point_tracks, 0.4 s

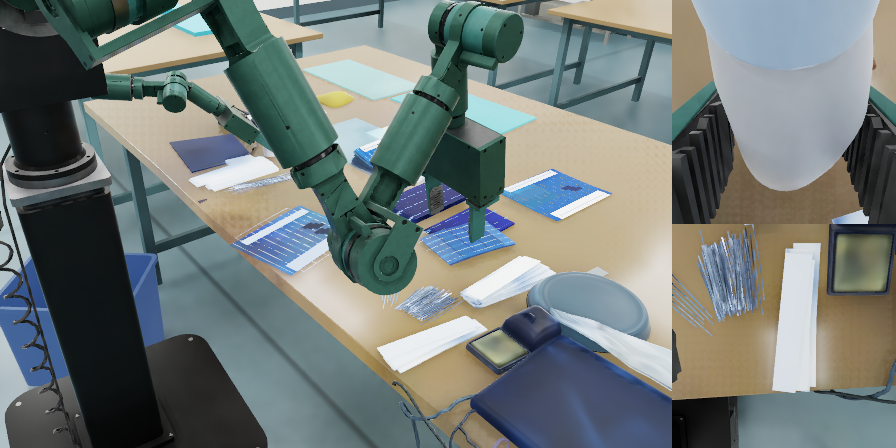R 178 -9 883, 16 76 63, 55 47 -70, 80. L -182 -219 1604, 68 41 61, 41 47 -78, 37. Camera 681, 0 -86 -52
0: (452.7, 150.3, 0.808)
1: (433.3, 203.0, 0.918)
2: (479.5, 234.0, 0.849)
10: (233.8, 119.7, 1.531)
11: (272.0, 146.7, 1.582)
12: (265.1, 138.9, 1.626)

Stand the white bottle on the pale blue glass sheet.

0: (452.7, 150.2, 0.808)
1: (433.5, 203.1, 0.918)
2: (479.4, 233.8, 0.849)
10: (244.9, 107.4, 1.527)
11: (282.6, 134.6, 1.579)
12: (275.9, 127.6, 1.620)
